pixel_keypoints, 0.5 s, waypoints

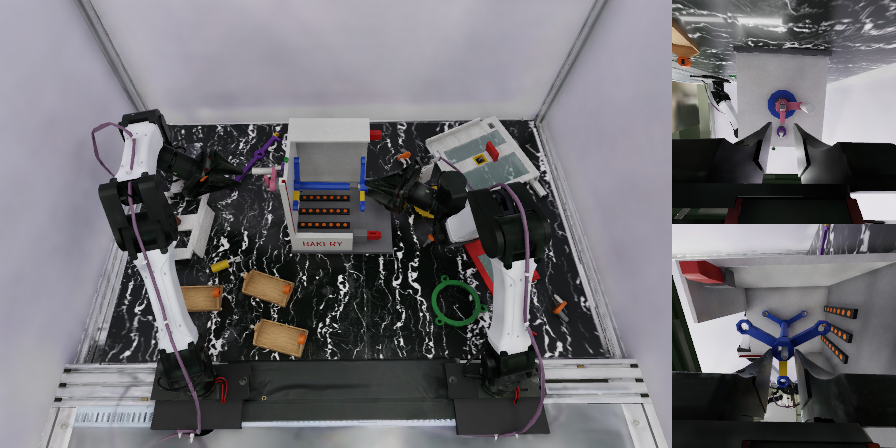R 86 -88 1021, -86 -43 29, 1 54 84, 31. L -238 -105 1007, 76 35 55, -1 -84 54, 32. Camera 959, -1 -52 -86

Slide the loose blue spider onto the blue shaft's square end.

R578476502533441515532448490 L351400500401422498398445502
